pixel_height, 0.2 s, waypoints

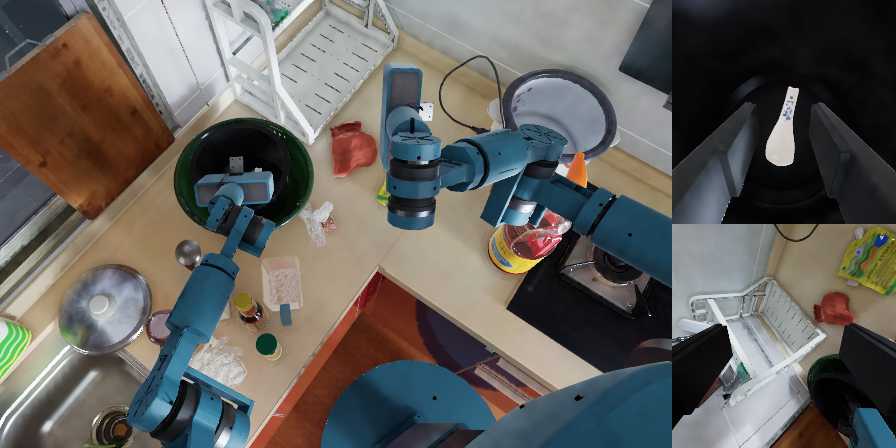R 95 672 499, 2 70 72, -2 72 -70, 72. L -205 946 504, -4 77 64, 100 0 6, 33. Camera 1074, 0 92 38, 100 0 0

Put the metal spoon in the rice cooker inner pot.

R392103402 L244177134500500500510
